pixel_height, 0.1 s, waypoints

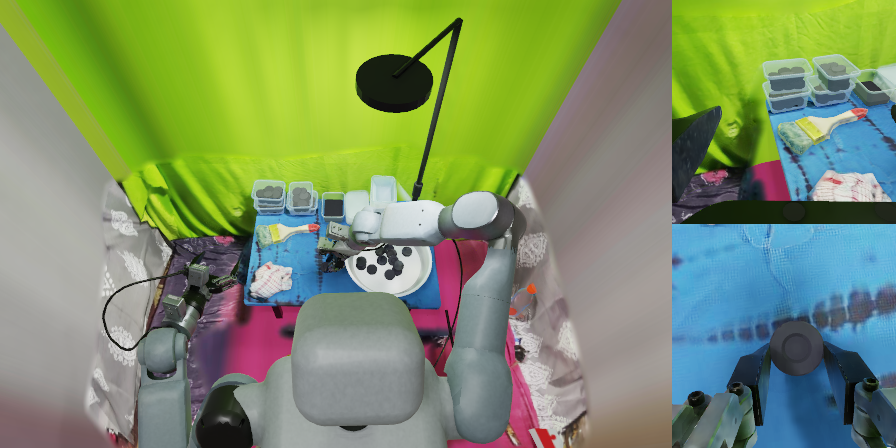R -44 1180 588, -41 91 5, 10 0 99, 35. L -320 969 518, 24 26 94, 97 1 -25, 101. Camera 1216, -1 84 54, 100 1 0

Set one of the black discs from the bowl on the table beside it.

R326268025499501501489
